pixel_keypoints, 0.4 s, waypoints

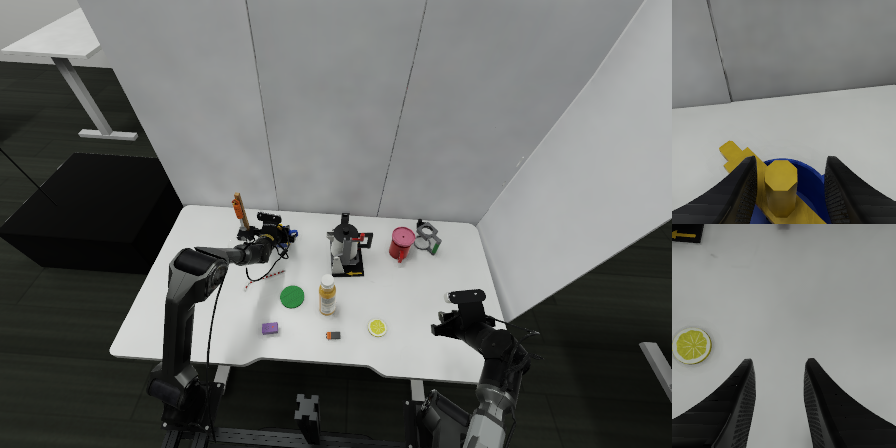R 281 228 753, -11 -1 99, 99 -10 11, 26. L -196 13 1087, 18 -34 92, 98 18 -12, 37. Camera 938, 3 -63 -77

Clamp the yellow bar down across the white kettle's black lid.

R639662500603638500620634500 L433525500449506503443505499
